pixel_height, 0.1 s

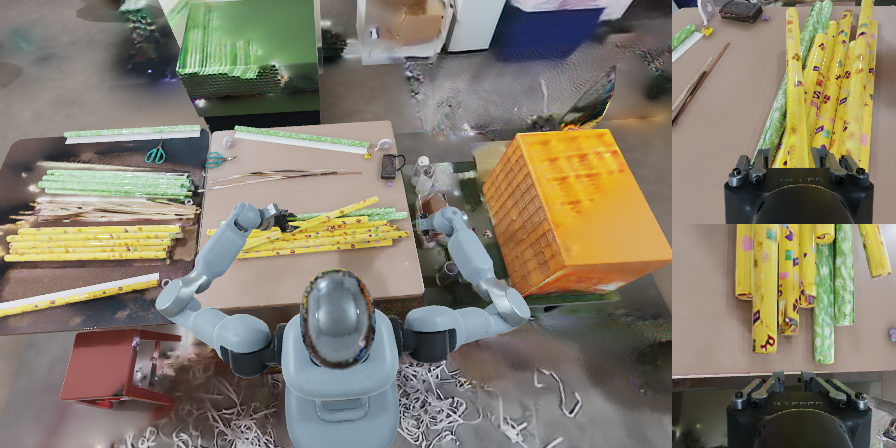R 320 1386 696, -23 89 39, -8 -42 90, 20. L -178 1324 687, 52 78 35, 37 17 -91, 48. Camera 1435, -1 89 45, 100 1 0

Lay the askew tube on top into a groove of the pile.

R412228034500500500499 L299223097500500500499
